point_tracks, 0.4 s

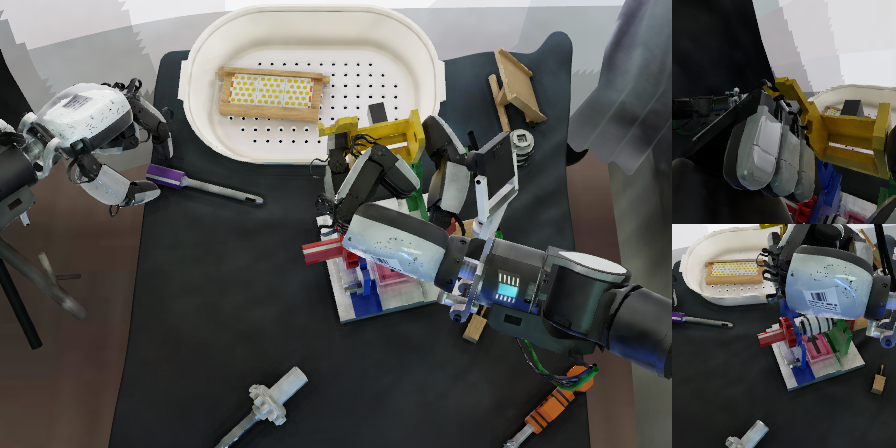R 47 -85 717, -9 -82 57, 100 -9 4, 67, tips 10 119 82, 14 26 89, 20 76 14, 36 76 4, 53 77 -6. L -213 -63 911, 90 33 27, 25 -92 31, 32, tips 43 -99 62, 39 -41 65, 22 -65 6, 36 -66 -10, 51 -64 -22. Camera 843, -2 -37 -93
0: (404.5, 239.5, 0.649)
1: (339.8, 137.3, 0.715)
2: (431.6, 129.6, 0.719)
3: (0.010, 0.119, 0.082)
4: (0.014, 0.026, 0.089)
5: (0.020, 0.076, 0.014)
6: (0.036, 0.076, 0.004)
7: (0.053, 0.077, -0.006)
10: (55.6, 133.7, 0.878)
11: (163.7, 151.1, 0.919)
12: (149.7, 190.6, 0.903)
13: (0.043, -0.099, 0.062)
14: (0.039, -0.041, 0.065)
15: (0.022, -0.065, 0.006)
16: (0.036, -0.066, -0.010)
17: (0.051, -0.064, -0.022)

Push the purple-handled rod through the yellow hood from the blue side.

0: (404.7, 239.3, 0.649)
1: (363.6, 135.2, 0.716)
2: (408.4, 131.4, 0.718)
10: (60.1, 136.2, 0.882)
11: (168.1, 152.0, 0.923)
12: (153.2, 194.2, 0.906)
14: (0.038, -0.042, 0.064)
